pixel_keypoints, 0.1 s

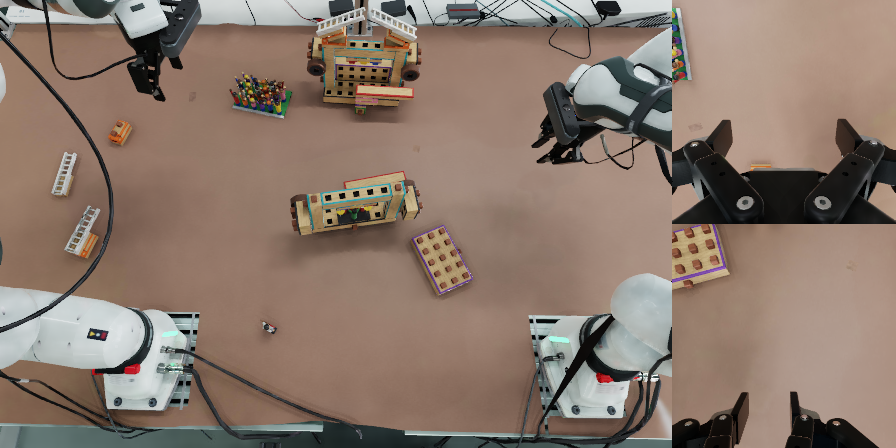R 477 -167 940, -23 33 92, -12 -94 31, 38. L -341 -287 828, -2 44 90, -22 87 -44, 88. Camera 1044, -1 -33 -95

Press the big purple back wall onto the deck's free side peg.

R743350500706408501700379499 L363237568363338545396292552
